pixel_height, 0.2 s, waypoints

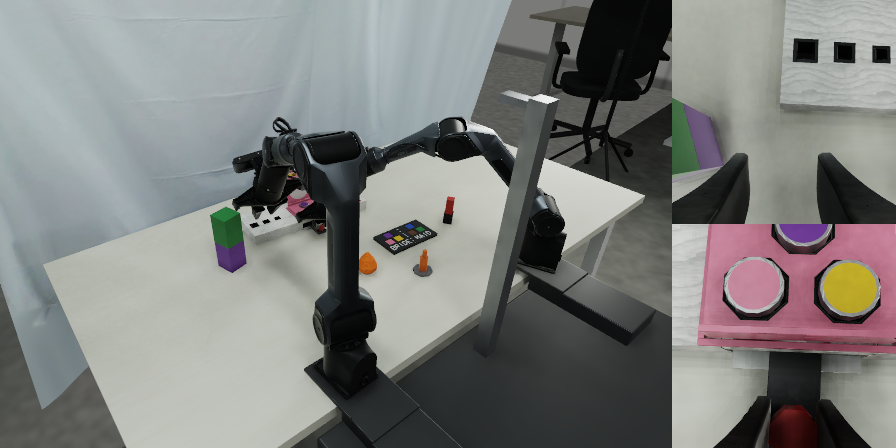R -43 693 1070, -26 88 40, 86 1 52, 20. L -171 587 964, -28 87 41, 82 -1 57, 31. Camera 722, 0 54 84, 100 0 0

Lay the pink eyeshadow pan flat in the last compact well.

R318221032500500500488 L263210134500500500499
